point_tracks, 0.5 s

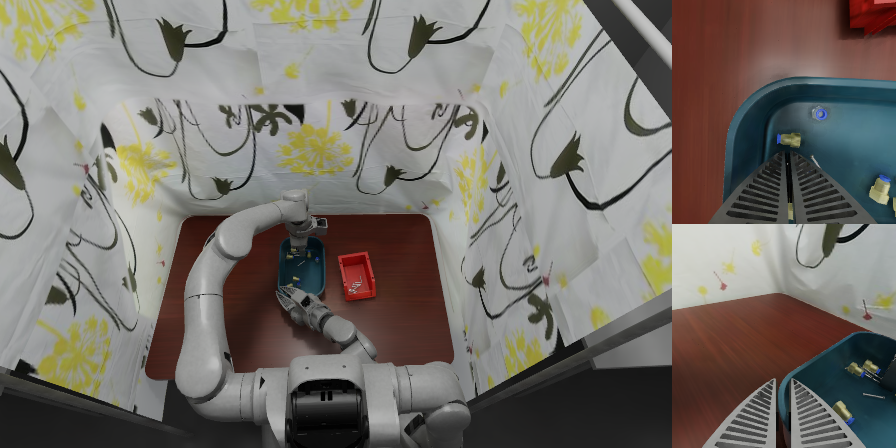R -187 233 1314, -66 -25 71, 64 -68 35, 12. L -126 111 1449, -1 54 84, 12 83 -54, 2. Camera 1289, 1 -55 -83
0: (302.3, 306.1, 1.229)
1: (278.2, 295.5, 1.308)
2: (284.8, 288.5, 1.320)
10: (300.6, 237.0, 1.349)
11: (303.0, 255.9, 1.444)
12: (302.5, 250.9, 1.455)

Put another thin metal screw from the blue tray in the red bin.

0: (302.3, 306.2, 1.229)
1: (278.6, 295.1, 1.309)
2: (284.3, 288.9, 1.319)
10: (304.0, 228.6, 1.287)
11: (306.2, 248.8, 1.382)
12: (305.8, 243.9, 1.393)
